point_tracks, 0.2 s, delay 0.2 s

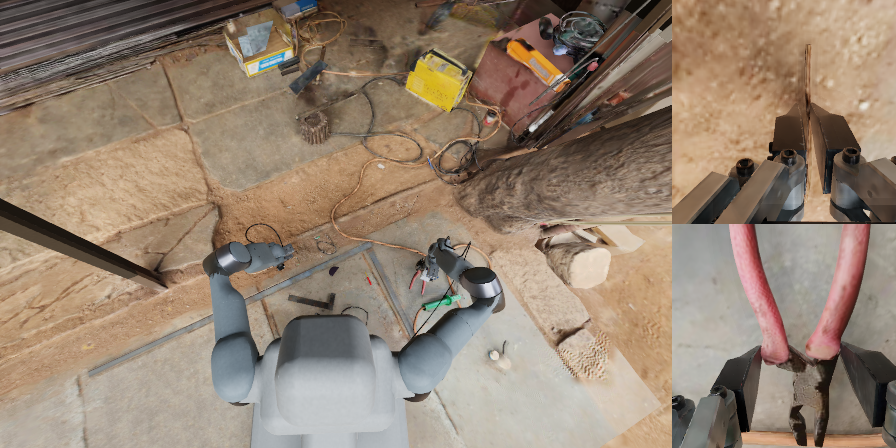R 436 242 1518, -1 41 91, -94 -33 13, 50. L -296 211 1561, -11 28 96, 53 83 -18, 7. Camera 1528, 1 -41 -91
0: (429.1, 265.2, 1.409)
1: (428.8, 274.2, 1.514)
2: (415.4, 269.5, 1.523)
10: (277.3, 260.9, 1.447)
11: (280.5, 266.8, 1.559)
12: (277.9, 262.4, 1.564)

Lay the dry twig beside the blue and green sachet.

0: (429.1, 265.2, 1.409)
1: (424.9, 272.8, 1.516)
2: (419.3, 270.9, 1.520)
10: (276.9, 260.3, 1.438)
11: (279.9, 265.8, 1.551)
12: (277.8, 262.2, 1.555)
